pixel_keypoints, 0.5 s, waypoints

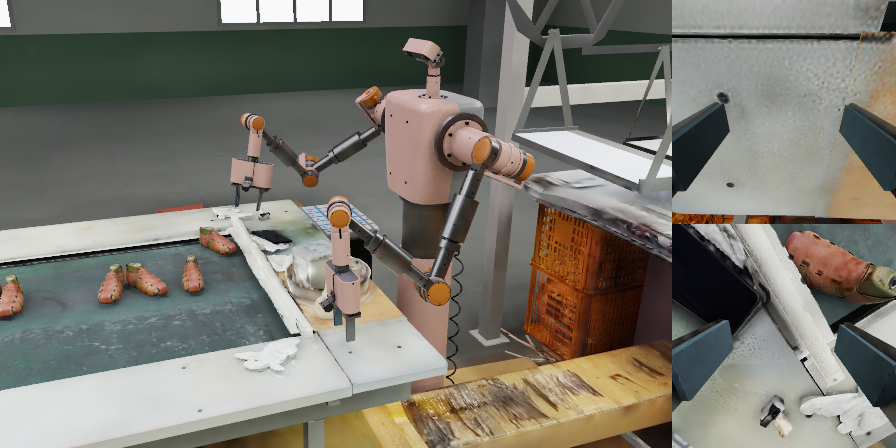R -313 -67 2294, -14 97 21, -97 -18 18, 72. L 21 258 1595, 4 94 35, -34 -31 89, 78. Camera 827, 0 -94 -34

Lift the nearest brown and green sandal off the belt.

R392435487404484501381485481 L506590500
